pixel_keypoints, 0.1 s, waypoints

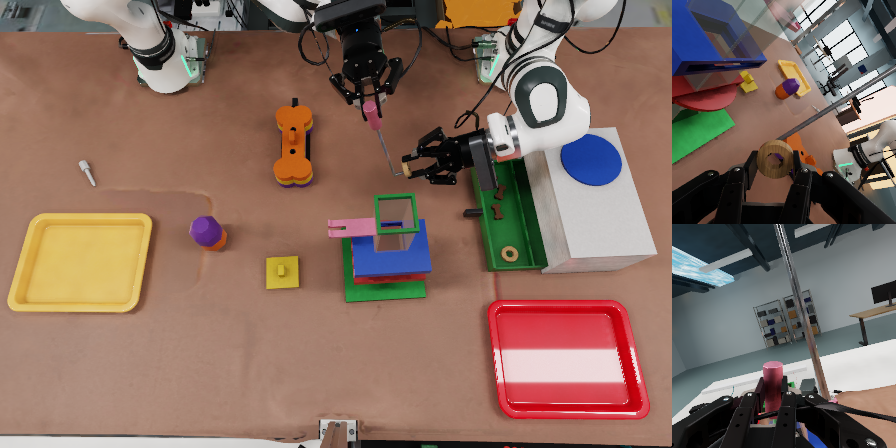R 62 -196 715, 10 94 -32, -95 18 24, 22. L 167 -130 933, -91 22 36, -38 -76 -52, 42. Camera 1039, -2 -35 -93

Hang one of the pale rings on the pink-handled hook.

R528249500541330503530334496 L621401507564405508572438507
